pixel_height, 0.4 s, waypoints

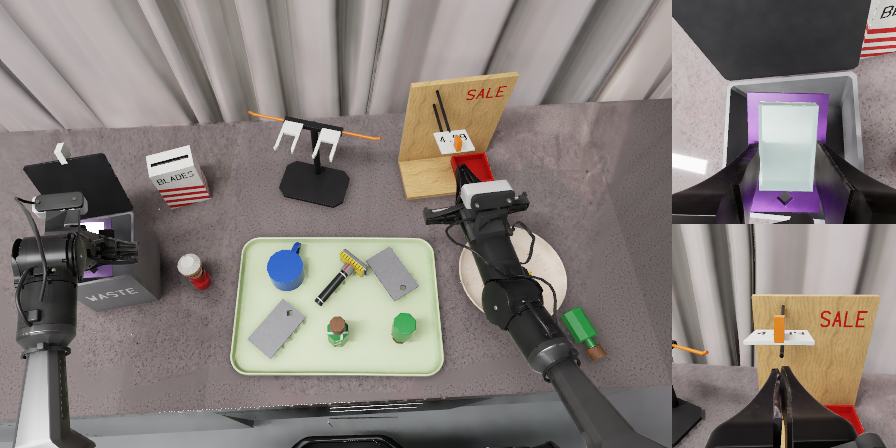R 191 631 415, -16 8 98, 99 0 17, 0. L -411 685 312, -31 84 45, 95 25 17, 38. Camera 848, -2 89 46, 100 2 0

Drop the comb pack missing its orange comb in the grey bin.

R463173218499500500500 L089248161504499504489
